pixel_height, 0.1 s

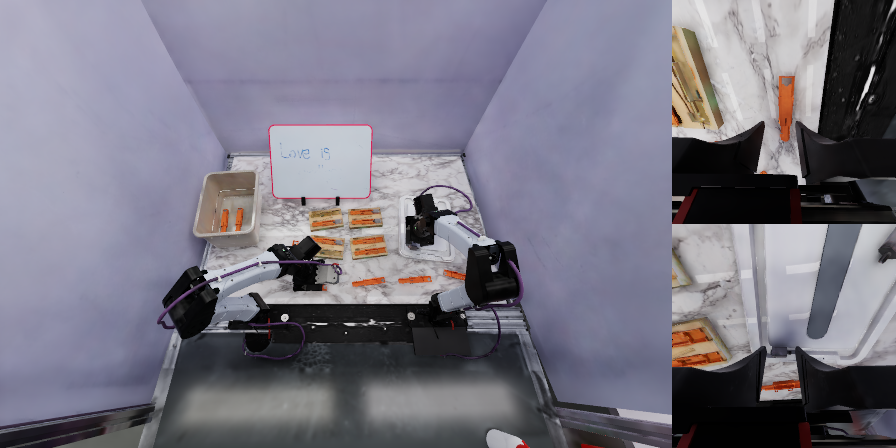R 300 914 440, 3 94 33, 100 -1 -6, 47. L -100 920 287, 38 93 -2, -7 1 -100, 51. Camera 957, 0 87 49, 100 0 0

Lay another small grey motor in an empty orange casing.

R415241048501501500501 L310284028498502497501
